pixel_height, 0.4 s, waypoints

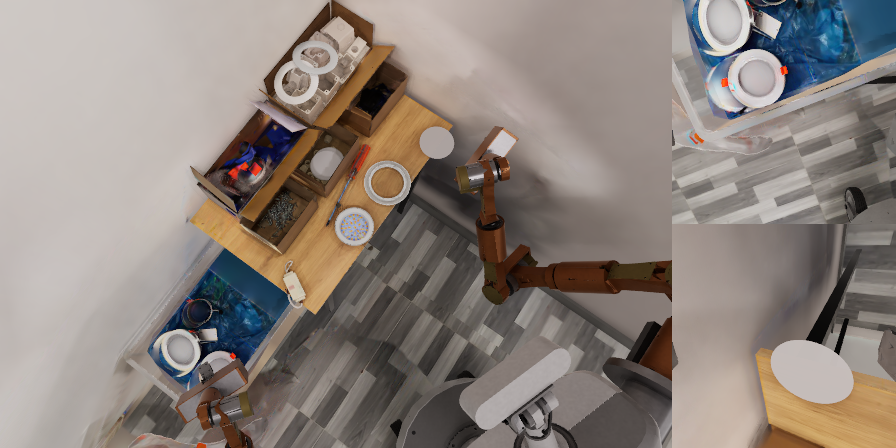R 342 1205 471, 8 89 45, -57 41 -71, 84. L -303 1304 -65, -16 96 22, 84 2 54, 84. Camera 1295, -1 97 24, 100 1 0

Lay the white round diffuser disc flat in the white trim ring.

R456159031540450479499
